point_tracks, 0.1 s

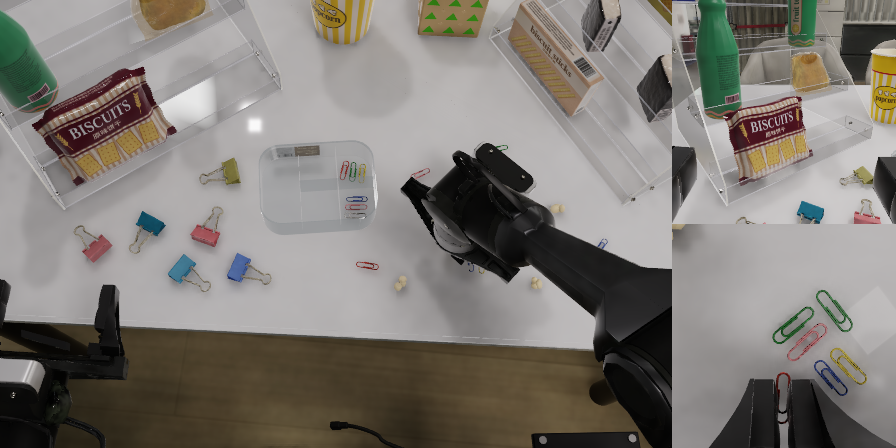R 147 20 870, 13 21 97, 72 66 -24, 4. L -277 71 693, 5 -92 39, 100 7 4, 90. Camera 850, 0 -36 -93
0: (459.4, 219.2, 0.753)
1: (448.1, 233.7, 0.873)
2: (462.6, 246.4, 0.867)
10: (27.0, 422.1, 0.645)
11: (110.2, 300.3, 0.695)
12: (-2.6, 293.0, 0.690)

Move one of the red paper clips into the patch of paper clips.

0: (459.7, 219.6, 0.752)
1: (449.1, 234.8, 0.871)
2: (462.1, 246.0, 0.866)
